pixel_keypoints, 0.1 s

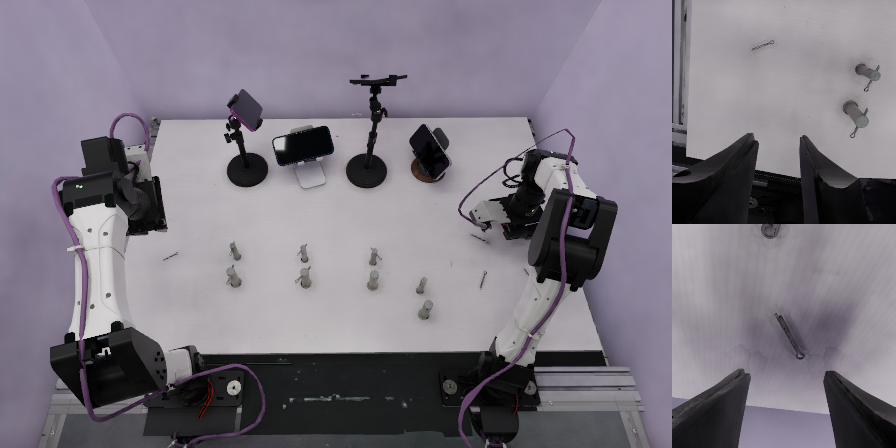R 460 6 1082, 1 53 85, -22 -83 51, 54. L -360 3 863, -11 4 99, 98 -18 11, 30. Camera 960, 0 -52 -85

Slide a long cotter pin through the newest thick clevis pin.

R703463501691525499677485502 L298499500333499500304506500
